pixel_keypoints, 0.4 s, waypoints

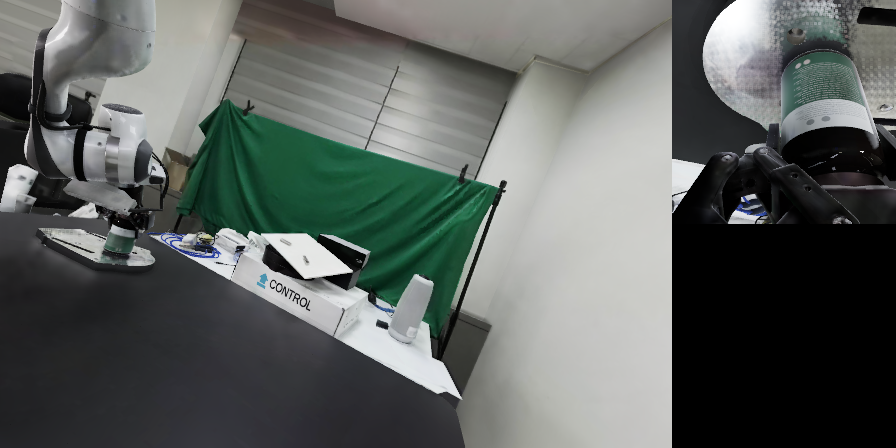R -583 19 753, -38 77 51, -92 -37 -13, 64. Camera 349, 37 -93 -4

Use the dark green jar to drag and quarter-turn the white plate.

R272432519283491512267483522
